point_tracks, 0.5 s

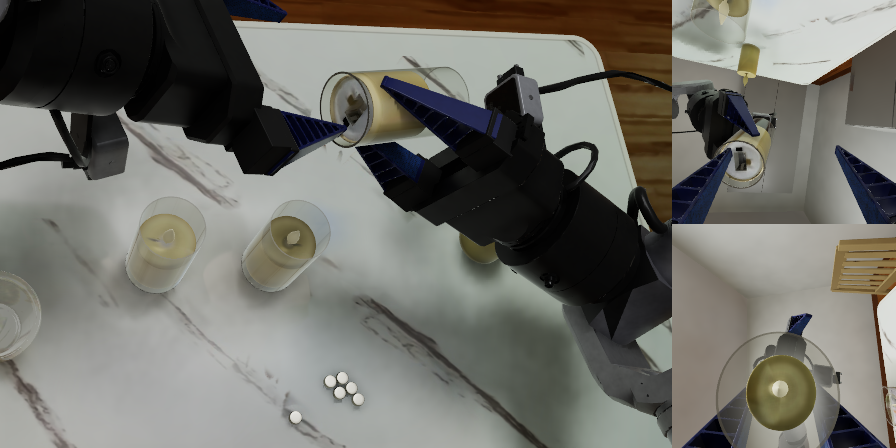R 25 -85 594, -76 -55 -33, -56 32 76, 51. L -25 -107 596, 63 2 78, -41 -84 35, 103. Camera 716, 32 -33 -89
0: (490.8, 199.4, 0.633)
1: (402.5, 81.1, 0.567)
2: (342.6, 124.3, 0.621)
10: (168.1, 40.8, 0.503)
11: (267.9, 7.1, 0.618)
12: (337.2, 142.4, 0.575)

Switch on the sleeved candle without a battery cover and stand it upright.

0: (491.0, 199.2, 0.633)
1: (383.6, 94.7, 0.583)
2: (359.5, 112.0, 0.604)
10: (177.8, 39.7, 0.507)
11: (275.1, 6.3, 0.622)
12: (344.6, 140.6, 0.579)
